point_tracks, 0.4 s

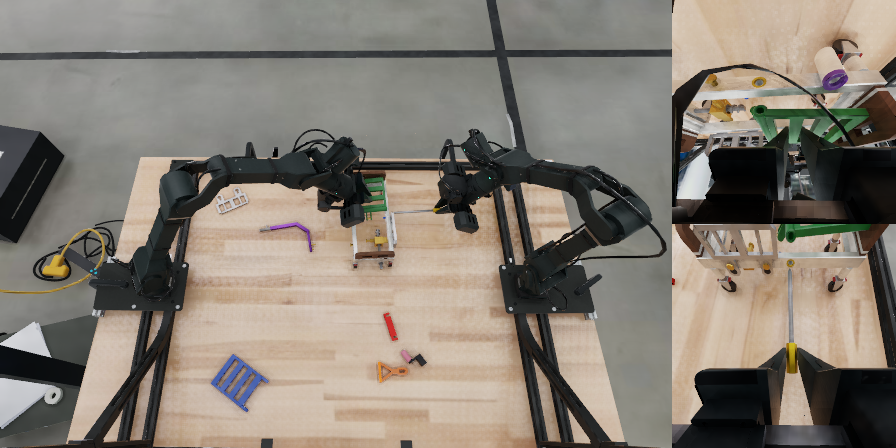R 271 -39 1077, -54 40 74, -7 -90 44, 12. L 84 -68 1062, 69 24 69, -6 -92 39, 12. Camera 1017, 0 -44 -90
0: (475.9, 187.6, 0.989)
1: (440.6, 214.4, 1.070)
2: (438.5, 203.8, 1.084)
10: (336.8, 182.9, 0.979)
11: (368.1, 191.9, 1.068)
12: (369.2, 203.0, 1.056)

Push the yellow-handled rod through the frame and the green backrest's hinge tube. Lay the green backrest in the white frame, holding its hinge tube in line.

0: (473.7, 188.2, 0.988)
1: (438.1, 212.8, 1.073)
2: (436.9, 206.1, 1.082)
10: (335.9, 184.7, 0.986)
11: (366.9, 195.6, 1.073)
12: (367.6, 202.5, 1.065)
